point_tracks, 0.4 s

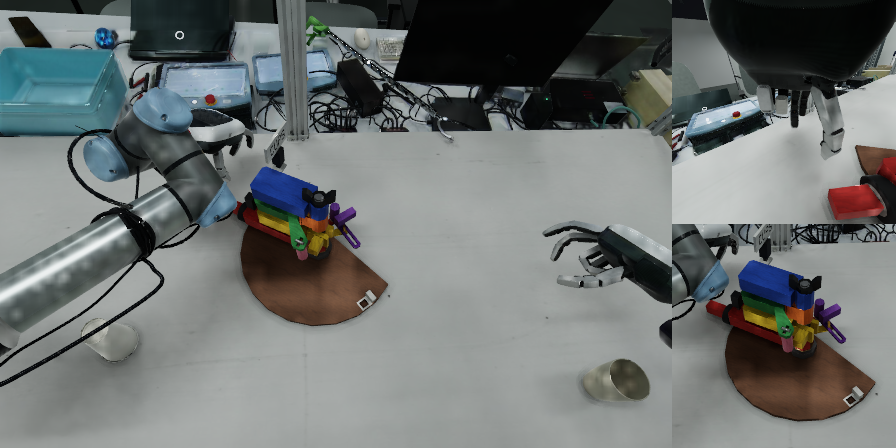R 428 65 705, -98 -2 18, 13 -71 70, 99, tips -27 82 201, -24 195 199, -52 159 185, -19 106 114, -62 116 85. L -258 -164 949, 48 57 66, -30 82 -49, 105, tips -65 -77 185, -59 -196 189, -84 -159 173, -37 -102 119, -80 -117 77. Camera 844, 5 -50 -86
0: (633.0, 260.5, 0.684)
1: (571.4, 284.1, 0.664)
2: (553.3, 235.6, 0.746)
3: (-0.027, 0.082, 0.201)
4: (-0.024, 0.195, 0.199)
5: (-0.052, 0.159, 0.185)
6: (-0.019, 0.106, 0.114)
7: (-0.062, 0.116, 0.085)
10: (200.8, 124.3, 0.870)
11: (223.9, 178.1, 0.918)
12: (245.2, 142.2, 0.979)
13: (-0.065, -0.077, 0.185)
14: (-0.059, -0.196, 0.189)
15: (-0.084, -0.159, 0.173)
16: (-0.037, -0.102, 0.119)
17: (-0.080, -0.117, 0.077)

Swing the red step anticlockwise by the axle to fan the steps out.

0: (633.0, 260.5, 0.684)
1: (572.0, 285.4, 0.661)
2: (552.9, 234.5, 0.749)
3: (-0.027, 0.083, 0.201)
4: (-0.024, 0.194, 0.199)
6: (-0.018, 0.106, 0.114)
10: (203.6, 127.0, 0.878)
11: (226.2, 180.2, 0.927)
12: (247.3, 144.6, 0.988)
14: (-0.059, -0.197, 0.189)
